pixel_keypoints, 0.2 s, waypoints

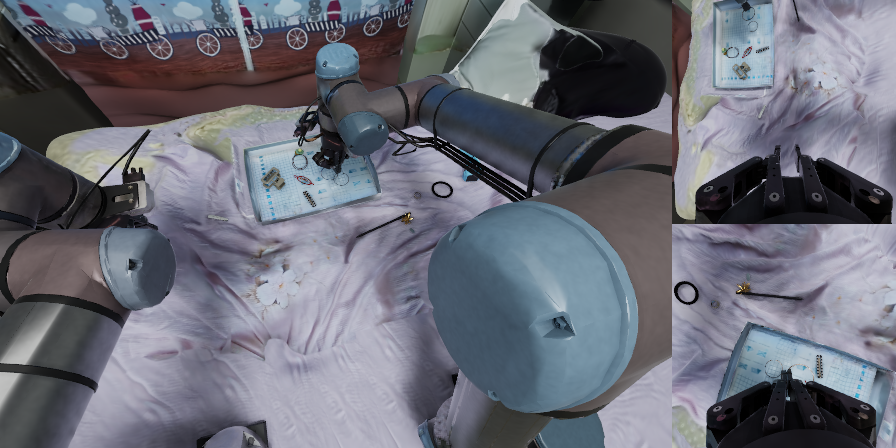R 0 -151 783, -1 42 91, -82 51 -25, 3. L -357 22 556, -3 28 96, 23 94 -26, 24. Camera 785, 0 -41 -91

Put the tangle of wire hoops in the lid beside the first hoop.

R507343551508388543504391546 L268489500315532501314503498
